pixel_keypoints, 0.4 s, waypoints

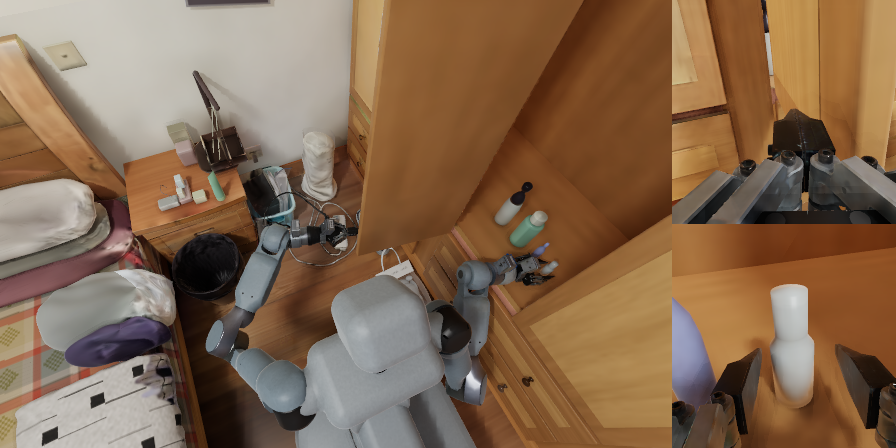R 722 155 1157, 97 -1 26, 15 85 -51, 50. L 91 22 1167, 99 -9 7, 12 89 -45, 0. Camera 1632, 0 -52 -86

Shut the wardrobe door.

R668568499692542496705573492 L492515500527514500526506500
